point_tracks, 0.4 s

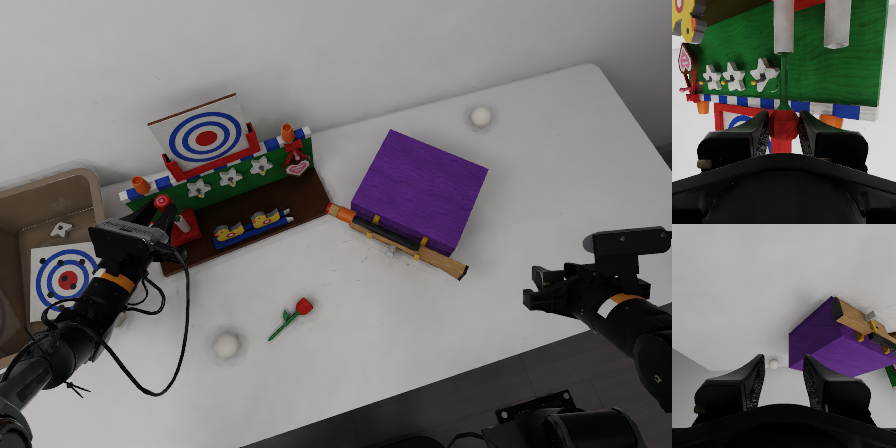R 299 67 588, -4 -24 97, -100 9 -2, 38. L -281 -23 691, 24 -77 59, -97 -23 10, 26. Camera 767, 0 -39 -92
0: (613.1, 311.2, 0.471)
1: (575.7, 271.3, 0.588)
2: (533.9, 275.2, 0.587)
10: (120.8, 272.0, 0.620)
11: (148.0, 206.4, 0.693)
12: (174.4, 212.8, 0.688)

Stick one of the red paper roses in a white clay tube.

0: (613.0, 311.3, 0.471)
1: (575.7, 271.3, 0.588)
2: (533.7, 275.3, 0.587)
10: (120.9, 272.1, 0.620)
11: (144.3, 205.4, 0.694)
12: (178.4, 213.8, 0.688)
